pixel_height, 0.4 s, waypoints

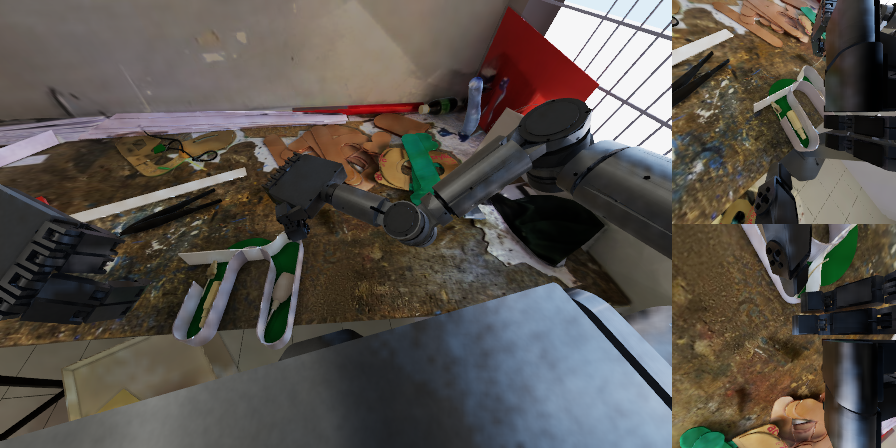R -83 456 355, 17 98 0, 12 -2 -99, 10, tips -109 -58 136, -103 -71 131, -75 -83 130, -51 -80 42, -35 -101 41. L -405 371 149, 3 95 29, 97 -10 23, 78, tips -109 43 150, -142 126 148, -119 145 148, -47 84 39, -29 104 41. Base. Head -14 52. Camera 568, 0 79 61, 100 0 0

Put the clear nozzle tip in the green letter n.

R299232091514469477499t500501501i500500500m500500500r500500499l500500500 L096288197500500500499t500500500i500500500m500500500r500500500l500500500 B500500500 E501499
